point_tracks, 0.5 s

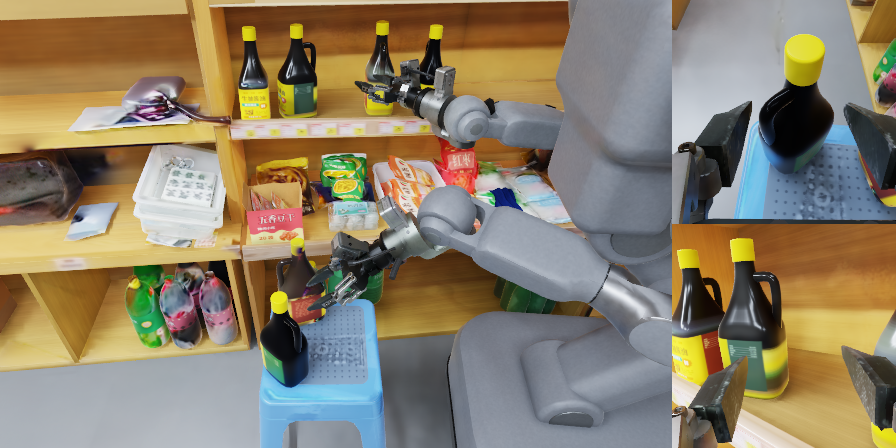R 78 -361 1111, -69 -46 56, 72 -43 53, 65. L -46 136 845, -80 51 31, -8 -61 79, 61. Camera 870, -1 -79 -61
0: (404.0, 94.3, 1.044)
1: (355.0, 84.6, 1.088)
2: (378.4, 75.7, 1.134)
10: (363.2, 264.7, 0.808)
11: (311.0, 280.1, 0.877)
12: (312.6, 311.2, 0.814)

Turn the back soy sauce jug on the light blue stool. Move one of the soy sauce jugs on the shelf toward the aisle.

0: (398.4, 82.7, 0.984)
1: (356.2, 65.4, 1.048)
2: (385.9, 60.3, 1.077)
10: (362.7, 264.9, 0.807)
11: (310.1, 280.4, 0.875)
12: (311.4, 310.9, 0.811)
